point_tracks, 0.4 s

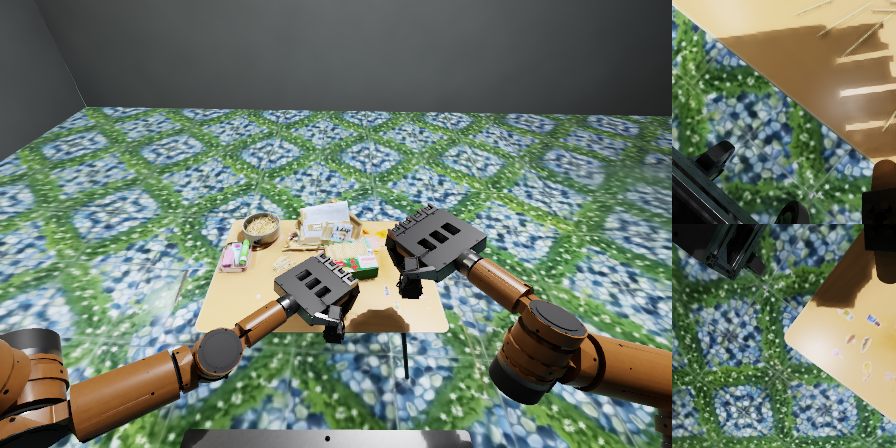R 156 115 722, -2 76 65, -9 65 -76, 25, tips -96 -79 144, -87 -102 145, -63 -118 143, -37 -90 43, -19 -109 35. L 7 232 782, 10 82 57, 13 -57 81, 32, tips -96 78 145, -91 108 147, -68 127 145, -37 90 43, -18 109 35. Base. Camera 701, 2 -76 -65
0: (414.5, 235.7, 0.644)
1: (404.5, 267.3, 0.740)
2: (405.9, 282.7, 0.705)
3: (-0.096, -0.079, 0.144)
4: (-0.087, -0.102, 0.145)
5: (-0.063, -0.118, 0.143)
6: (-0.037, -0.090, 0.043)
7: (-0.019, -0.109, 0.035)
10: (334.0, 283.7, 0.714)
11: (340.2, 310.2, 0.804)
12: (337.6, 327.7, 0.761)
13: (-0.096, 0.078, 0.145)
14: (-0.091, 0.108, 0.147)
15: (-0.068, 0.127, 0.145)
16: (-0.037, 0.090, 0.043)
17: (-0.018, 0.109, 0.035)
base: (0.000, 0.000, 0.000)

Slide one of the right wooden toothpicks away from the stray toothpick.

0: (414.6, 235.7, 0.644)
1: (404.5, 267.3, 0.740)
2: (405.9, 282.6, 0.705)
3: (-0.095, -0.079, 0.144)
4: (-0.087, -0.102, 0.144)
5: (-0.063, -0.119, 0.143)
6: (-0.038, -0.091, 0.042)
7: (-0.019, -0.109, 0.034)
10: (334.1, 284.7, 0.718)
11: (340.1, 311.0, 0.807)
12: (337.5, 328.2, 0.765)
13: (-0.096, 0.079, 0.145)
14: (-0.091, 0.108, 0.146)
15: (-0.069, 0.126, 0.141)
16: (-0.037, 0.091, 0.043)
17: (-0.019, 0.109, 0.034)
